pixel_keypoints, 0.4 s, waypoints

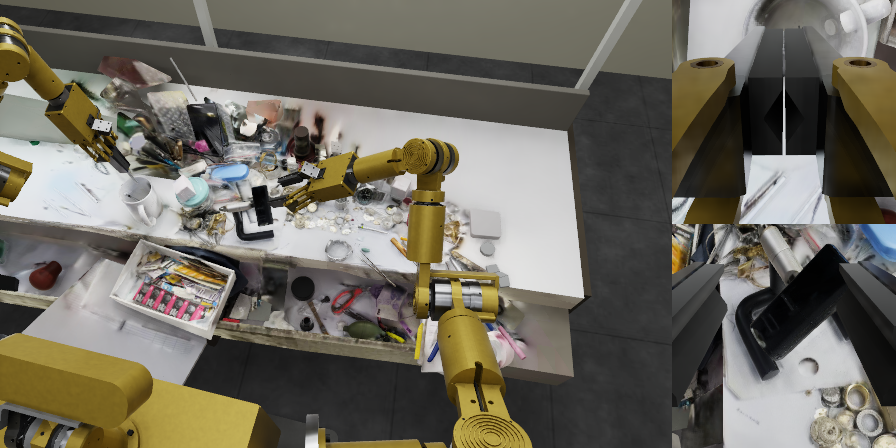R -130 -72 1080, -73 12 67, 30 -83 47, 47. L -515 -141 1141, 17 49 85, -5 87 -49, 1. Camera 1099, 0 -50 -87

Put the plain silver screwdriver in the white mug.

R480439500437472498449434501 L274403562299450558301443555
